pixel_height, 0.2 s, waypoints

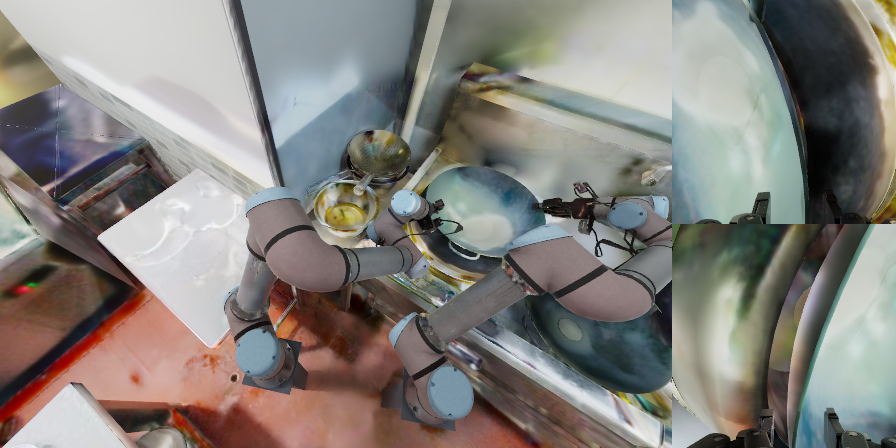R 785 840 640, -53 67 52, -78 -63 2, 38. L 364 843 617, 54 73 41, -77 63 -10, 38. Camera 1027, 0 83 56, 100 0 0

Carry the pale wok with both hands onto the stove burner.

R556204236499501500500 L427210234500500500499
